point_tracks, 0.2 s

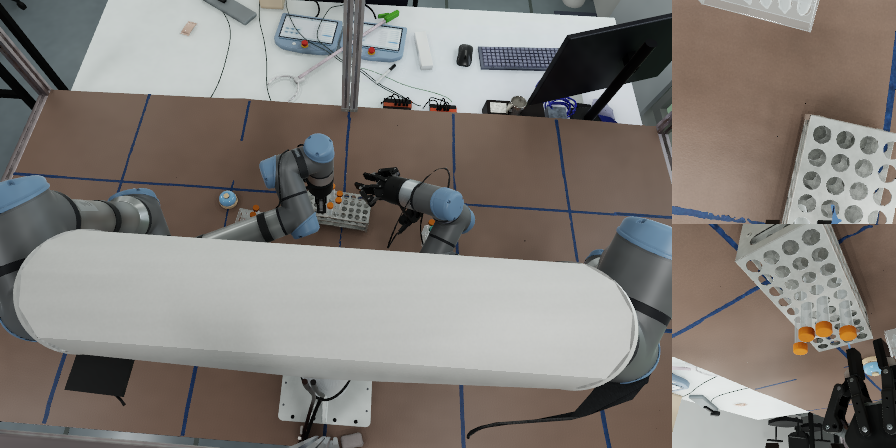R 79 -124 1292, -65 -26 72, -63 70 -32, 36. L -47 -59 1399, -2 43 90, -5 -90 43, 29. Camera 1394, 0 -42 -91
0: (393.7, 189.7, 1.206)
1: (369.0, 174.9, 1.301)
2: (357.1, 187.9, 1.283)
10: (320.5, 185.9, 1.291)
11: (320.8, 198.4, 1.410)
12: (321.3, 212.0, 1.389)

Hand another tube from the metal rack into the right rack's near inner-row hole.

0: (393.6, 189.8, 1.206)
1: (368.9, 175.0, 1.301)
2: (357.1, 188.0, 1.283)
10: (330.5, 181.2, 1.287)
11: (329.9, 194.4, 1.405)
12: (329.9, 207.9, 1.384)
